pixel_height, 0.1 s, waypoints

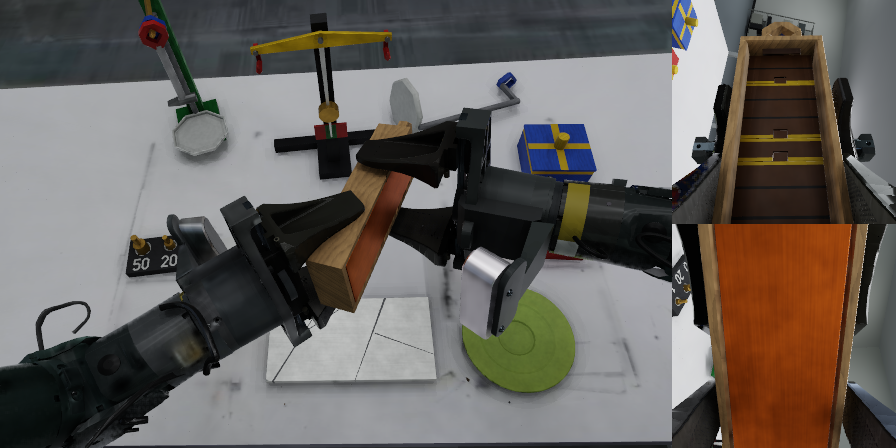R 20 331 237, -92 16 36, -10 -98 17, 67. L -12 328 191, 84 -1 55, -11 -98 16, 59. Camera 569, -6 85 52, 100 7 0

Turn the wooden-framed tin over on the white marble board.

R386189238501500499482 L348235242500500500490
